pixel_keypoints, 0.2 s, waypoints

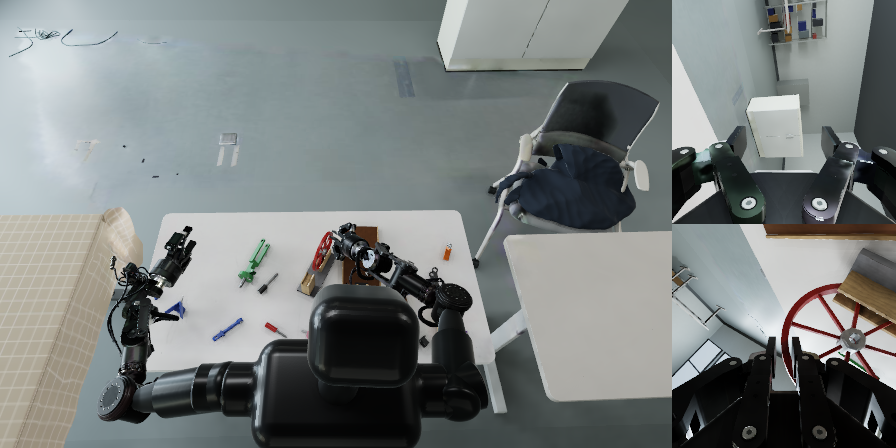R -4 39 1312, -47 -26 84, -34 93 10, 17. L -445 35 1162, 27 -74 61, 13 -60 -79, 71. Camera 1267, 2 -54 -84

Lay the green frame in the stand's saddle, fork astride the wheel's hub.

R528539482512515484509526484 L345572505365517526363542510
